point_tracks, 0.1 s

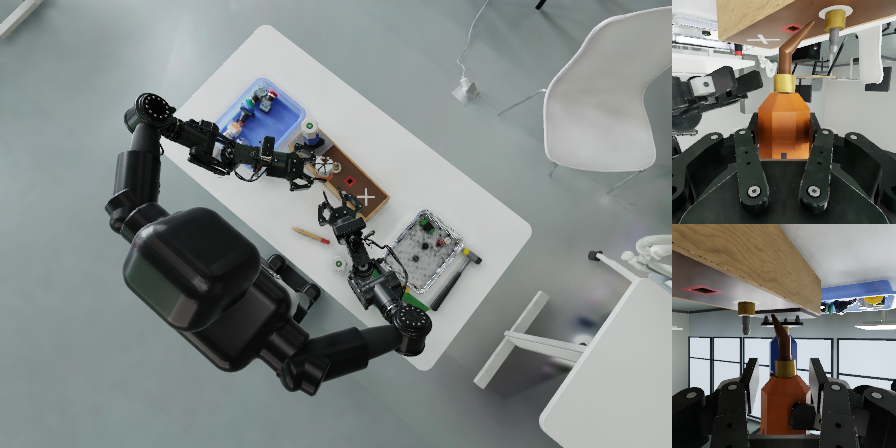R -13 -95 1212, -33 -82 46, -94 34 -6, 42. L -36 -152 1178, 96 12 24, 8 -98 18, 49. Camera 1316, 0 -18 -98
0: (345.2, 225.3, 1.156)
1: (341.4, 188.9, 1.214)
2: (322.0, 195.8, 1.210)
10: (282.9, 165.5, 1.149)
11: (324.8, 160.7, 1.184)
12: (322.7, 183.4, 1.171)

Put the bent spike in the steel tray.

10: (283.3, 165.2, 1.147)
11: (324.8, 167.5, 1.177)
12: (324.0, 175.9, 1.172)
